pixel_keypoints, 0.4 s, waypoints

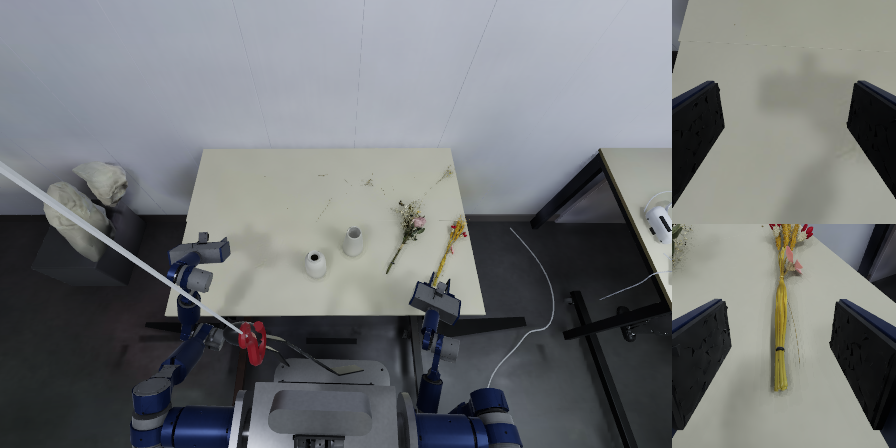R 378 203 1187, 39 -44 81, 89 39 -21, 51. L -413 61 1111, -4 -20 98, 100 -6 3, 66. Camera 1235, 0 -47 -88

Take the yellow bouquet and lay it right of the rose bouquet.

done
